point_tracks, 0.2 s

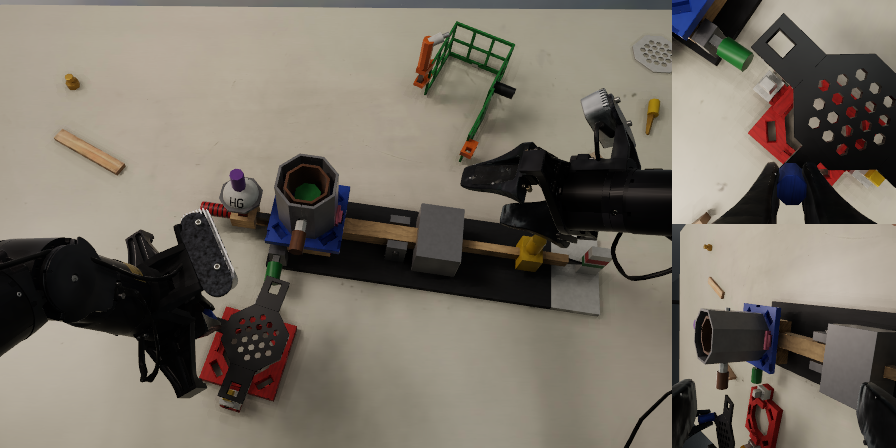R 162 -29 619, -76 -6 65, 59 38 72, 90. L -134 97 625, 33 26 91, 42 82 -39, 13. Camera 705, 1 -44 -90
0: (620.5, 199.3, 0.542)
1: (472.2, 172.1, 0.580)
2: (515.5, 216.6, 0.659)
10: (130.4, 301.6, 0.516)
11: (210.6, 333.5, 0.618)
12: (199.8, 304.7, 0.631)

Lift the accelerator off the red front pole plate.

0: (620.5, 199.4, 0.542)
1: (472.2, 172.3, 0.580)
2: (515.4, 216.6, 0.659)
10: (164.2, 299.1, 0.493)
11: (252.4, 330.5, 0.590)
12: (249.3, 311.0, 0.598)
